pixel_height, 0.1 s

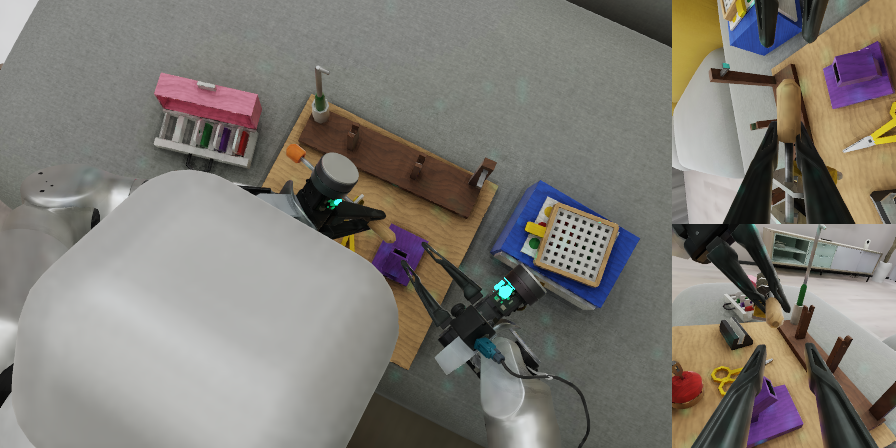R 92 889 103, -64 3 77, 75 -21 63, 26. L 38 887 145, 79 60 12, -47 72 -52, 12. Camera 1007, 0 99 16, 100 0 0

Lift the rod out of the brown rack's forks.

R411256117507482498501 L372223120500500500488
